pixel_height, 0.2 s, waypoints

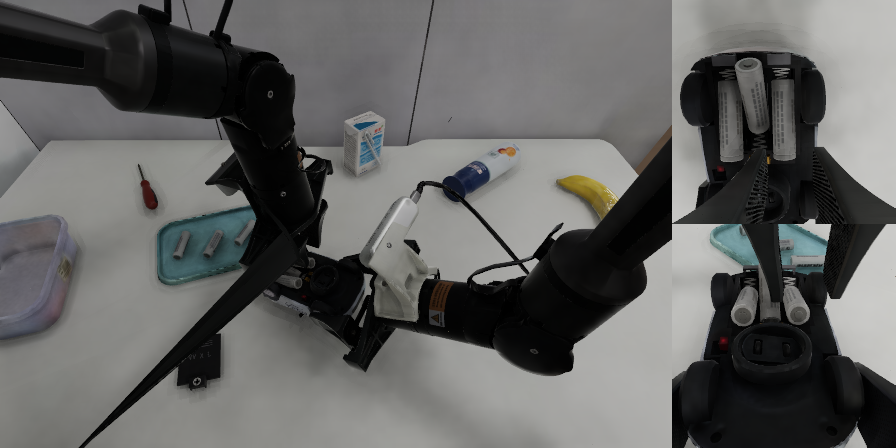R 5 398 241, -75 49 44, 46 -8 88, 80. L -38 366 282, 17 99 2, 45 -10 89, 25. Camera 465, 0 75 66, 100 -1 0

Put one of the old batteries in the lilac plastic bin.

R337291068500499500459 L306250100499501500499
